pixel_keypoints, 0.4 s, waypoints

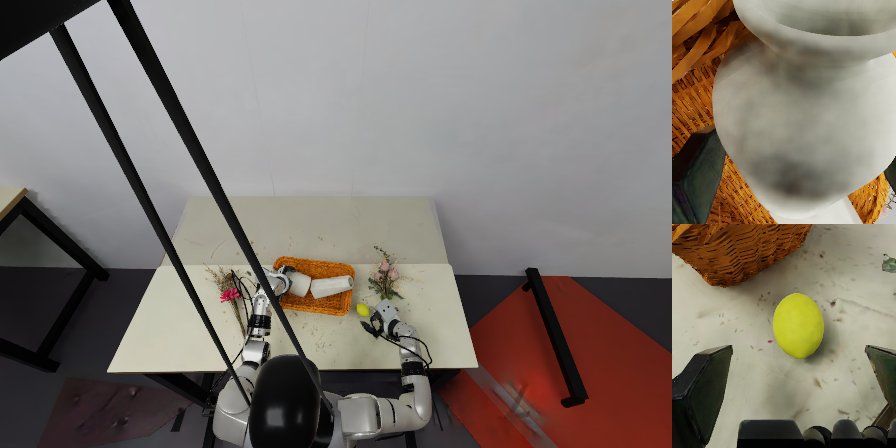R 121 308 1013, -56 -11 82, 75 -48 46, 81. L -164 198 1042, 16 9 98, 38 -92 2, 77. Camera 1014, 2 -64 -76

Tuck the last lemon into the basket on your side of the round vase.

R561656500524650498546621502 L442588493460564492450597495
